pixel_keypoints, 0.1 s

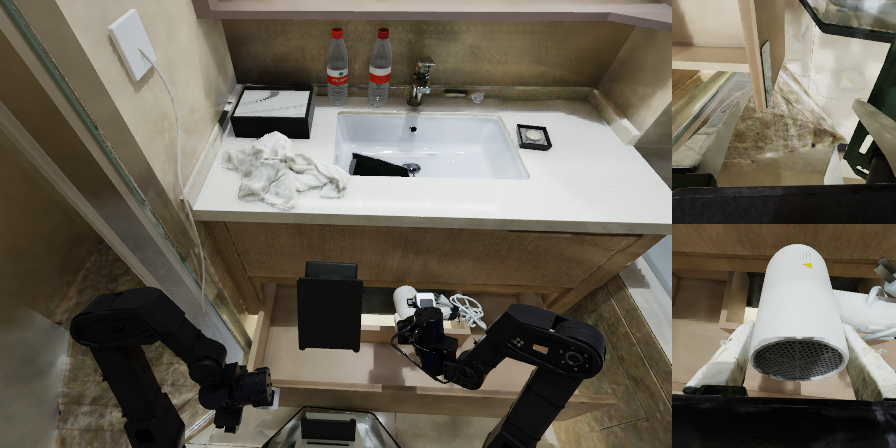R 199 243 853, -2 -20 98, 100 0 1, 71. L -224 416 768, 2 53 85, -4 85 -53, 101. Camera 1205, -1 -64 -77

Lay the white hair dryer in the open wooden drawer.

R569682529543652520560647528 L391756500401807500411721500
